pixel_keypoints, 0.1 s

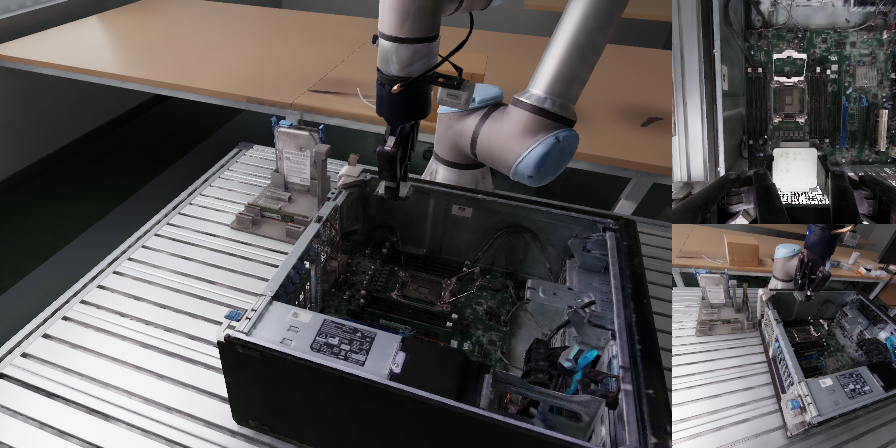R 88 -57 742, 0 81 58, -35 54 -76, 43. Camera 604, 1 -81 -59

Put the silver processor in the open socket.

R567329501562439481557450522
